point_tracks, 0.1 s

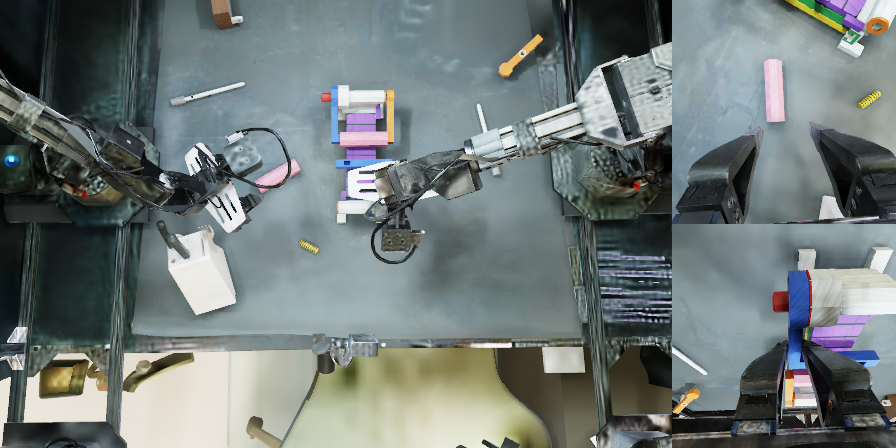R 95 -81 1000, 1 -7 100, -100 1 1, 12. L -152 -66 994, 48 -9 88, 51 84 -19, 47. Camera 1039, -1 -18 -98
0: (395.9, 177.9, 0.880)
1: (398.2, 178.5, 1.000)
2: (380.5, 178.7, 1.000)
10: (204.1, 189.0, 0.889)
11: (259.3, 202.3, 0.988)
12: (241.1, 171.3, 1.001)

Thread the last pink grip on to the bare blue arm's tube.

0: (396.0, 178.0, 0.880)
1: (395.0, 178.6, 1.000)
2: (383.8, 178.8, 1.000)
10: (200.4, 188.1, 0.899)
11: (253.8, 201.2, 1.000)
12: (235.7, 170.3, 1.011)
